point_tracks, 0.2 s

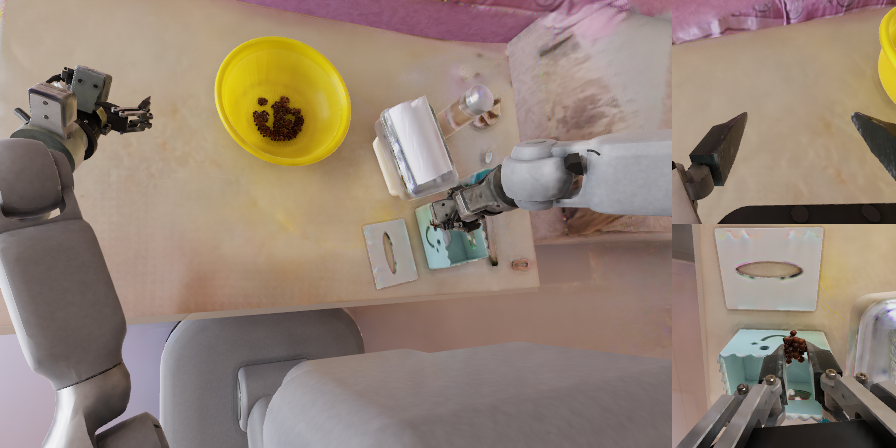R 224 -6 846, -23 23 95, -35 -93 14, 21. L -379 -241 688, -1 -64 77, 92 30 27, 88. Camera 850, 33 -19 -92
0: (468.9, 206.6, 0.732)
1: (441.8, 230.0, 0.843)
2: (434.6, 212.8, 0.849)
10: (91.3, 118.1, 0.596)
11: (154.7, 100.6, 0.702)
12: (90.1, 76.9, 0.673)

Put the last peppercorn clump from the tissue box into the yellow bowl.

0: (452.9, 203.7, 0.721)
1: (424.6, 223.6, 0.832)
2: (420.9, 215.1, 0.835)
